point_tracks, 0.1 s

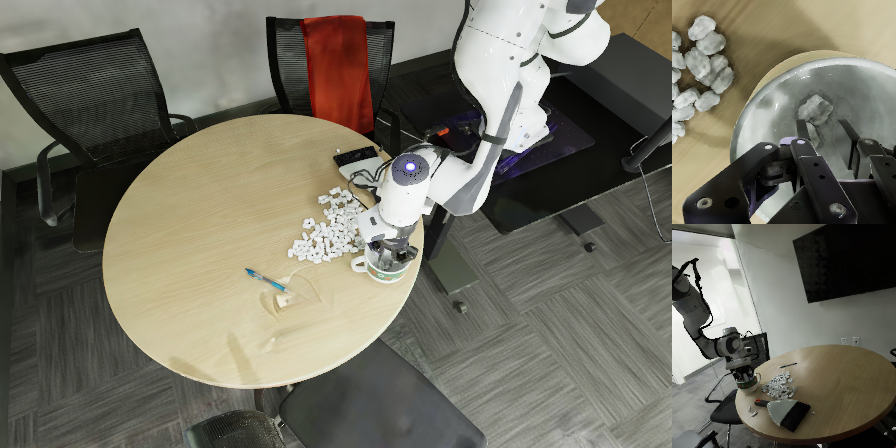R 131 90 951, -1 55 83, 89 38 -25, 27. Camera 897, 0 -55 -83
0: (393.0, 234.4, 0.851)
1: (378.4, 255.3, 0.957)
2: (395.0, 262.6, 0.946)

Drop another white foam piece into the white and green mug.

0: (396.5, 221.5, 0.806)
1: (381.2, 244.8, 0.912)
2: (398.8, 252.3, 0.900)
